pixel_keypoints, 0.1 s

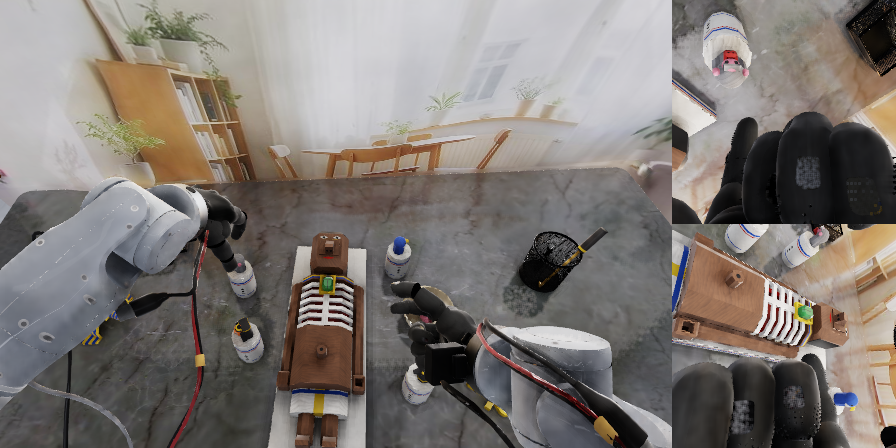R 80 120 559, -75 -49 44, -14 -53 -84, 59, tips -35 -113 220, -17 -182 209, -6 -114 116, 1 -118 100, 4 -112 83. L -198 47 685, 16 80 58, -10 -57 82, 63, tips -39 127 202, -27 205 195, -14 134 98, -5 130 90, 3 129 80. Camera 714, 0 -66 -75

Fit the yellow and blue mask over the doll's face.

R632708500557641504555610497t500500500i501501500m500500500 L341459485370521493358572489t500500500i500500500m500500500l500500500
